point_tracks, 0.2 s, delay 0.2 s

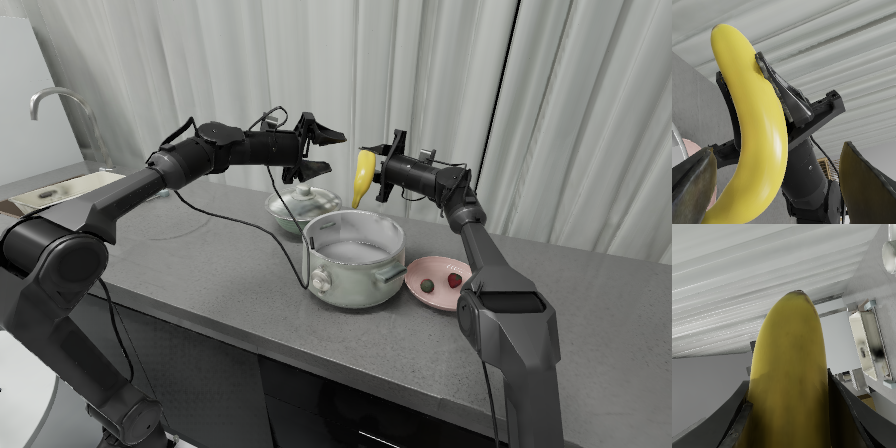R 68 -145 717, -69 -38 62, -22 92 32, 34. L -10 -139 625, 87 -7 49, 35 -62 -70, 68. Camera 517, 0 -87 -49
0: (411.8, 173.8, 0.643)
1: (369.7, 146.3, 0.708)
2: (363.6, 170.1, 0.725)
10: (270.6, 149.3, 0.567)
11: (338.8, 133.5, 0.594)
12: (323.6, 169.0, 0.656)

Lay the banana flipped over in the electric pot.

0: (411.2, 174.9, 0.645)
1: (368.5, 146.9, 0.707)
2: (361.9, 167.8, 0.720)
10: (276.2, 154.0, 0.572)
11: (344.3, 138.0, 0.594)
12: (331.0, 174.9, 0.653)
